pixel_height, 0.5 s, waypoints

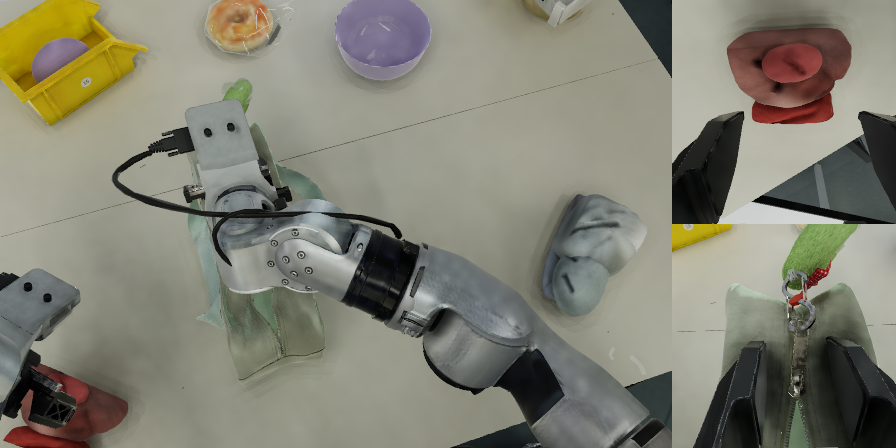R -105 537 319, -23 59 77, 96 0 28, 33. L -272 565 96, 1 100 -1, 89 -1 -45, 65. Camera 695, 0 90 43, 100 0 0

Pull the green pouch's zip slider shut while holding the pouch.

R233167157500500500467 L034396130500500500465
